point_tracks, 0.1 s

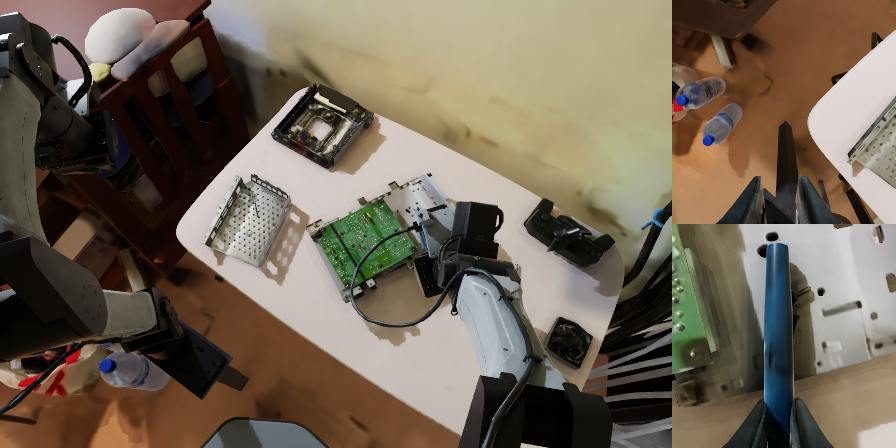R 177 71 790, -2 0 100, 95 -31 2, 13. L -356 -92 683, -5 25 97, 97 -23 10, 18. Camera 789, 0 -43 -90
0: (456.4, 271.1, 0.670)
1: (427.7, 266.9, 0.790)
2: (445.1, 261.1, 0.790)
10: (58.7, 127.0, 0.567)
11: (115.1, 160.8, 0.685)
12: (89.3, 166.2, 0.681)

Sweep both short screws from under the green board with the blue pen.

0: (454.8, 268.9, 0.668)
1: (435.8, 263.6, 0.789)
2: (446.5, 259.3, 0.788)
10: (58.9, 127.1, 0.567)
11: (115.2, 160.9, 0.685)
12: (89.4, 166.3, 0.681)
